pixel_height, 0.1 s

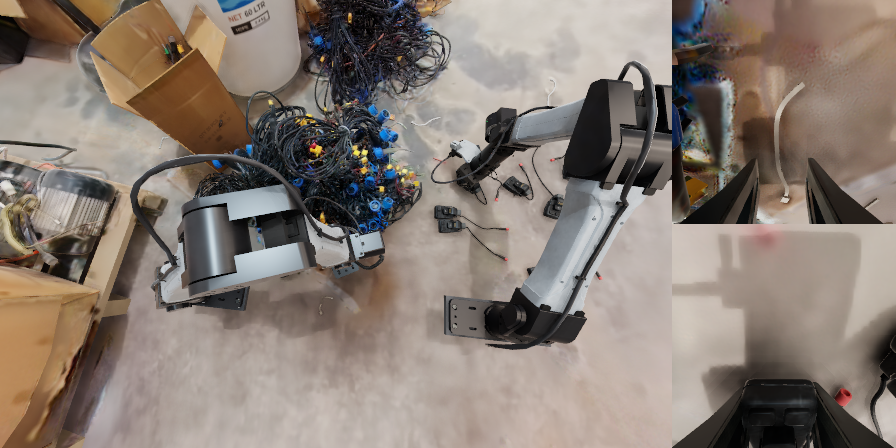R 387 725 321, 0 100 0, 82 0 57, 41. L -15 706 63, 0 100 0, 37 0 -93, 35. Camera 738, -4 97 24, 100 4 0

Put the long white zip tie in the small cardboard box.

R464181010498500500459 L341260013500498503499
